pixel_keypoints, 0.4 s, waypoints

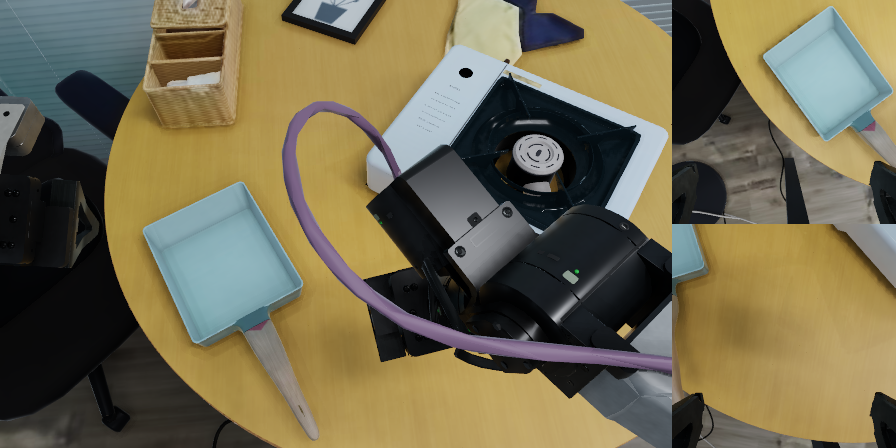R 94 70 512, -5 13 99, 97 -22 7, 88. L -267 1 495, 10 7 99, 99 5 -11, 90. Camera 707, -5 -49 -87

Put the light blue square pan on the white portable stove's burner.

R519625581455643559553593566
